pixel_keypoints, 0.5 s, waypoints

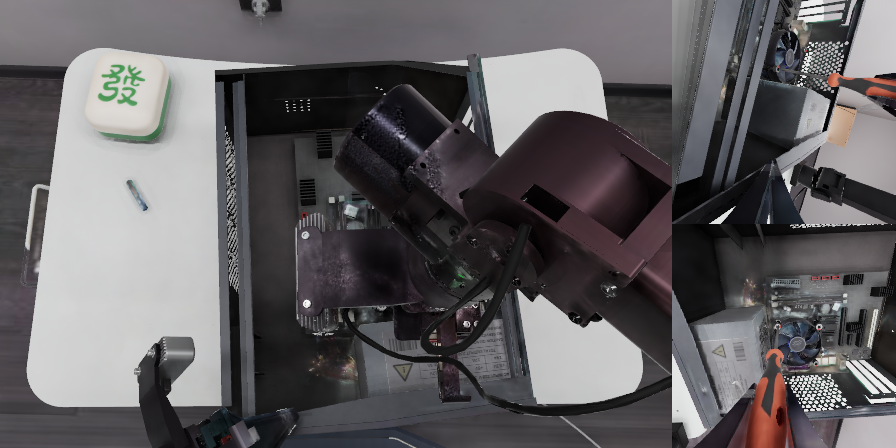R 65 50 475, -10 24 97, -3 -97 24, 22. L -44 167 499, 72 -24 65, 48 -49 -73, 0. Camera 706, 1 -27 -96

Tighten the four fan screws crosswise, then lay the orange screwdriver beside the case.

R621551509579610513577574502 L317884527444793537433802534
